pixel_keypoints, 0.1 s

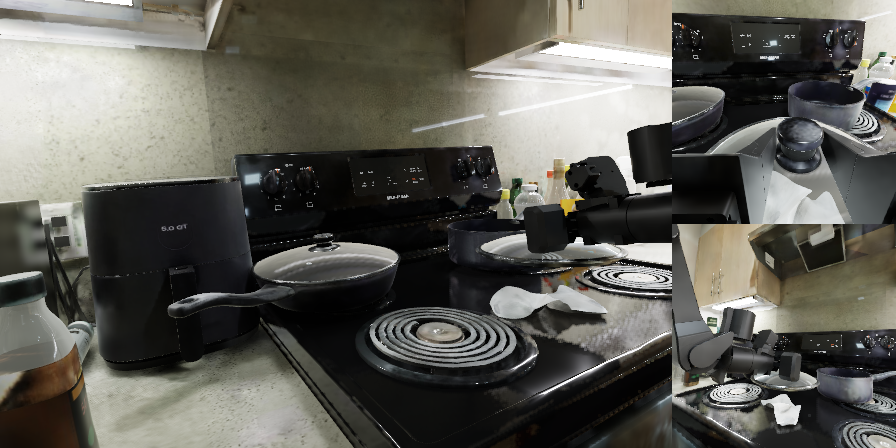R 324 3 566, -27 6 96, 96 -11 27, 35. Camera 219, -7 -99 -13

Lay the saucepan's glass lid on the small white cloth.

R785513505701518512711516496
